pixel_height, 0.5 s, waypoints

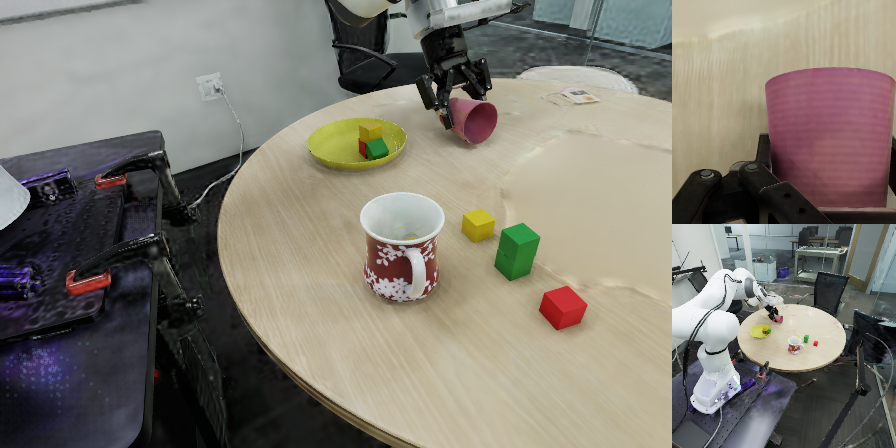R 210 337 721, 25 83 -50, -90 1 -43, 68. Camera 375, -5 61 79, 100 9 0

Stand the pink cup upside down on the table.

R464104069547511521460
